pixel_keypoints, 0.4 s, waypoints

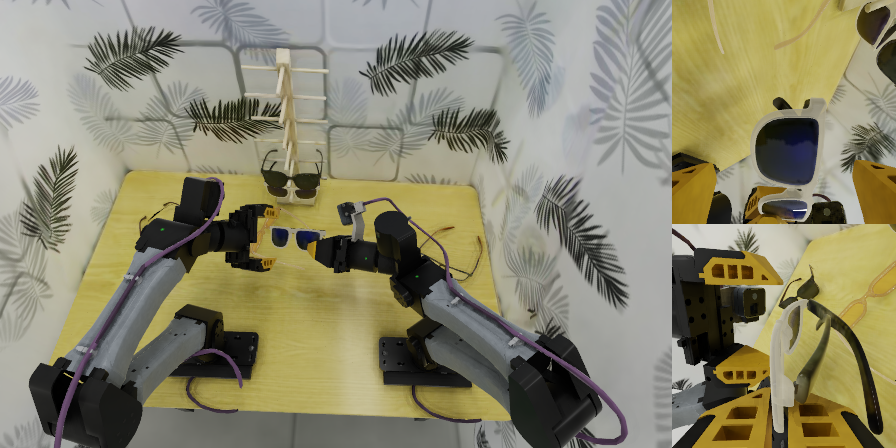R -44 47 774, -92 -13 37, 37 0 93, 5. L -133 29 798, 63 5 77, 5 -100 3, 76. Camera 871, 0 -52 -86

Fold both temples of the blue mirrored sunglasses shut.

R535549500477535504480534496 L394516523443483521441556520
